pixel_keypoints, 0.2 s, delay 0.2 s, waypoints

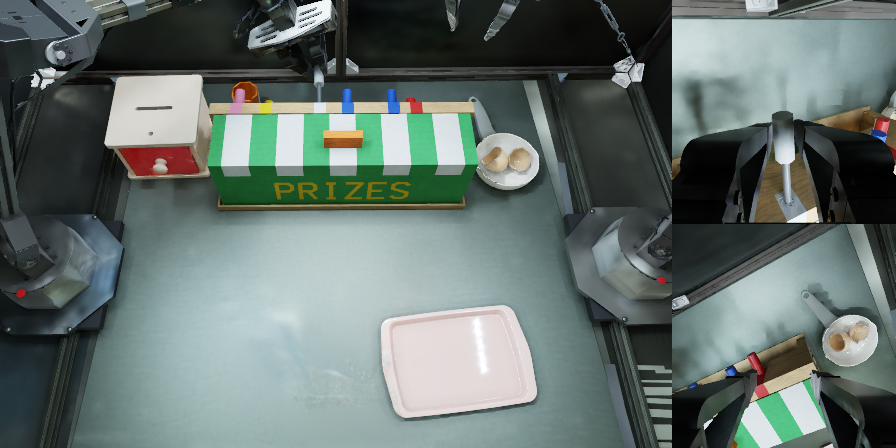R 205 -295 737, -2 44 90, 90 40 -18, 45. L -32 -268 857, 44 40 80, 90 -18 -40, 15. Camera 770, 1 -44 -90

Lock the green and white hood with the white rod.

R659118501616200500653220501 L449205495490278499479283492
